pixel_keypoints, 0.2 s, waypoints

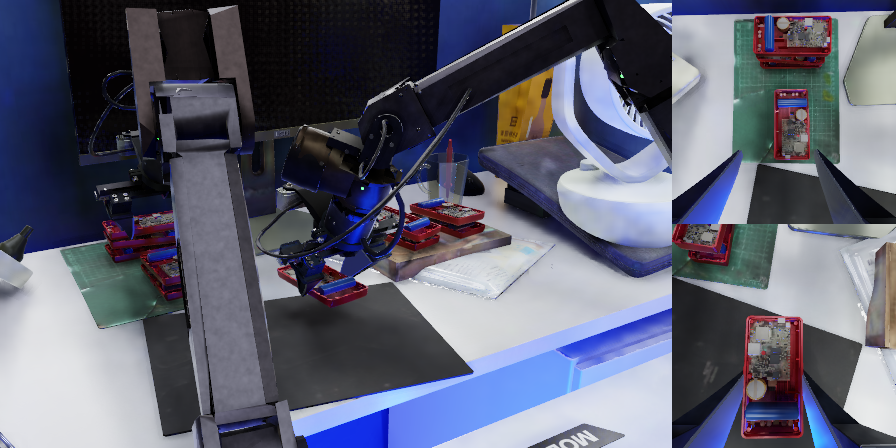R -14 73 864, -28 69 67, 80 -22 56, 60. L -234 3 926, -23 71 67, 86 -16 48, 80. Camera 427, -1 -94 -35

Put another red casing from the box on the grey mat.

R496521468449629480494607470 L333403501361498499291515501
